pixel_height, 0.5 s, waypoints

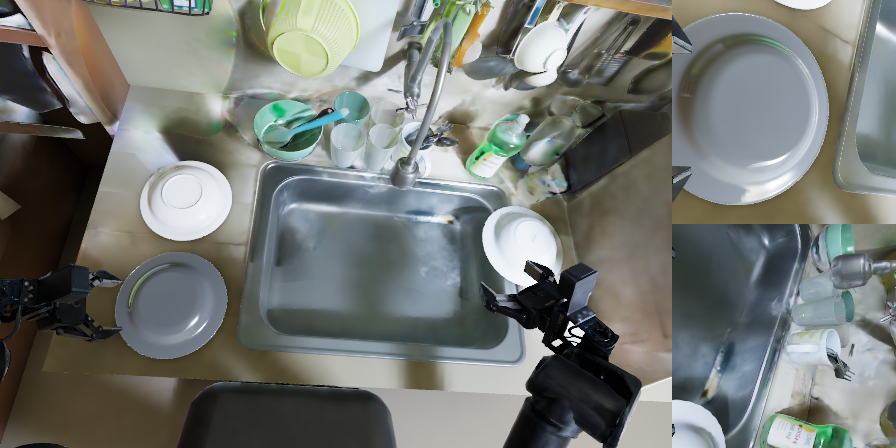R 411 721 208, -36 53 77, 91 3 41, 107. L -318 789 135, 56 82 12, 20 0 -98, 81. Camera 847, 11 92 38, 99 -12 0

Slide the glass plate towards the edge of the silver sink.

R414236133505457535500 L117307058500500500499
